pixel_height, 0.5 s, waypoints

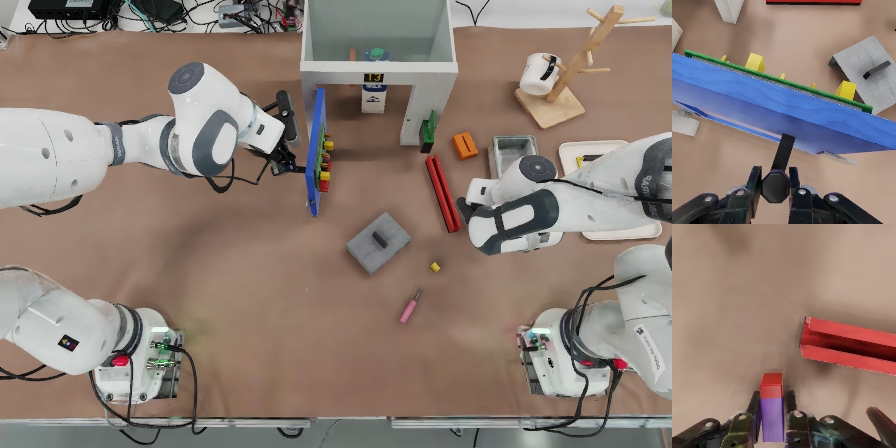R 383 1026 373, 1 100 1, -43 0 90, 21. L -115 832 470, 38 92 8, 23 -1 -97, 23. Camera 1043, -1 94 35, 100 1 0

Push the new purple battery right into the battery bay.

R479228021499500501479 L291163210500500500477
